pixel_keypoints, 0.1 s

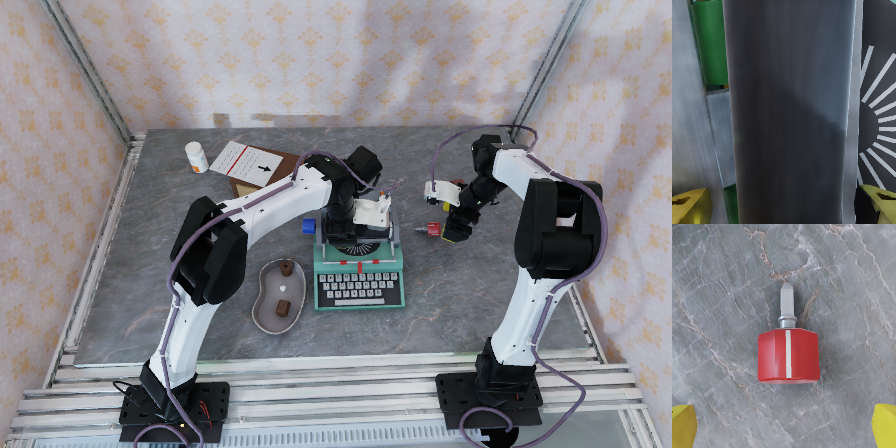R 267 -8 971, -33 47 82, 22 -81 55, 76. L 22 5 915, 12 35 93, -2 94 -35, 58. Camera 866, 1 -56 -83

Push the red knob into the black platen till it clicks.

R641456500609522498611470502 L503473498508527498509483497
